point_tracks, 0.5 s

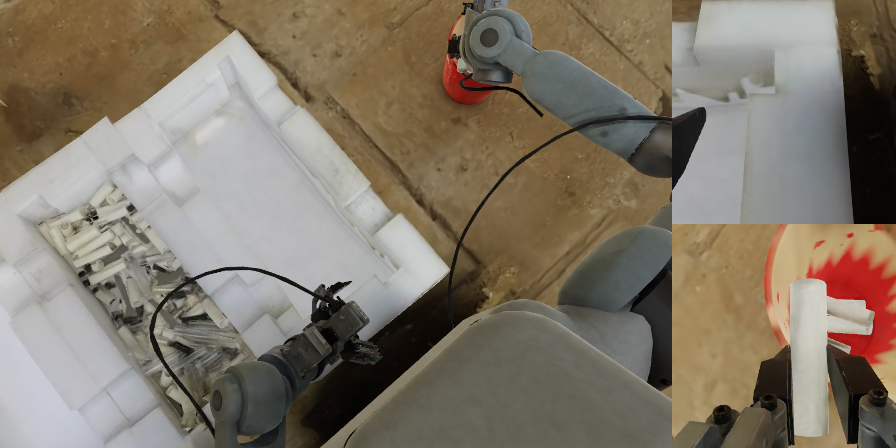R 245 -327 1233, 3 -20 98, 99 12 -1, 19. L 58 135 1066, 57 -31 76, 64 75 -17, 100. Camera 1331, 0 -22 -98
0: (476.0, 48.2, 1.116)
1: (454.4, 51.1, 1.233)
2: (475.0, 53.4, 1.233)
10: (328.8, 338.4, 0.975)
11: (395.0, 334.2, 1.056)
12: (347.5, 277.8, 1.077)

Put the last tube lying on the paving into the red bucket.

0: (501.0, 23.8, 1.126)
1: (486.0, 33.7, 1.245)
2: (496.3, 36.1, 1.244)
10: (329.0, 338.3, 0.975)
11: (395.4, 334.4, 1.056)
12: (347.5, 277.6, 1.077)
